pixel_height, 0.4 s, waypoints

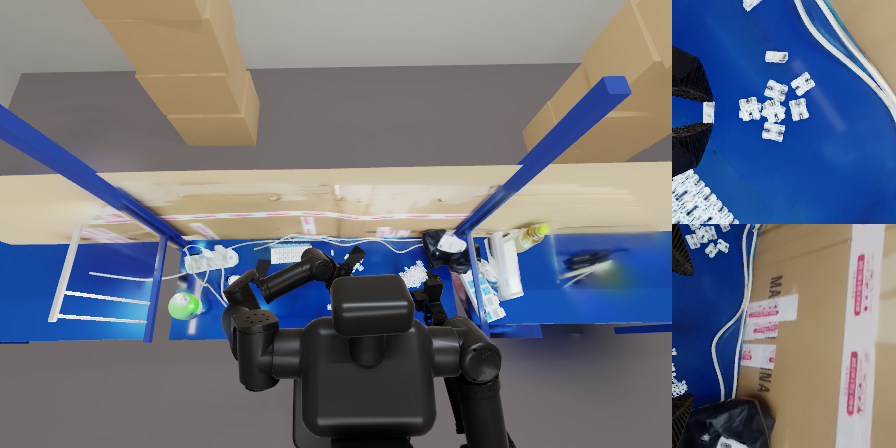R 271 1207 254, -14 59 79, 98 1 17, 95. L 38 1357 265, 16 96 21, 78 0 -62, 19. Camera 1390, -1 94 34, 100 1 0

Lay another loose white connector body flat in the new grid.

L340279043512521487494
